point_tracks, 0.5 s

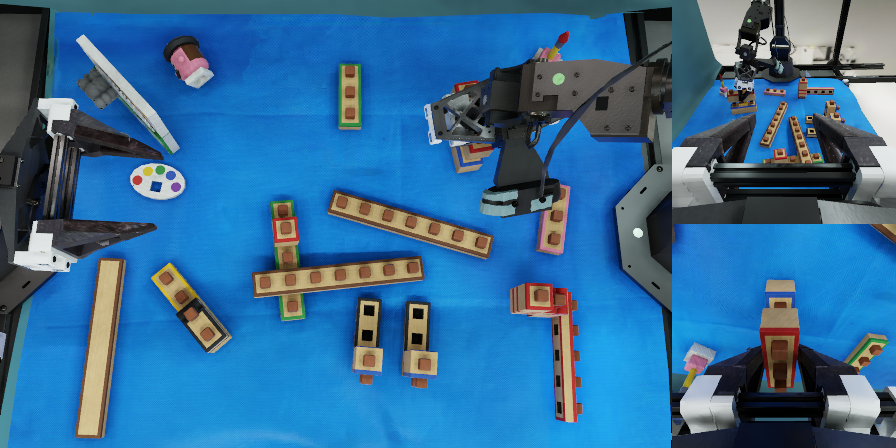R 177 -132 752, -6 -3 100, -98 17 -5, 31. L -180 -32 532, 100 4 6, -2 97 -23, 63. Camera 770, 1 -23 -97
0: (506.0, 106.0, 0.632)
1: (492.4, 118.9, 0.753)
2: (454.1, 125.1, 0.750)
10: (4.5, 183.6, 0.525)
11: (134.8, 233.7, 0.522)
12: (144.2, 146.3, 0.542)

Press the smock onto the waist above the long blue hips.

0: (504.9, 112.1, 0.645)
1: (484.2, 127.7, 0.766)
2: (469.3, 130.2, 0.765)
10: (4.5, 183.8, 0.525)
11: (134.9, 233.7, 0.522)
12: (144.2, 146.3, 0.542)
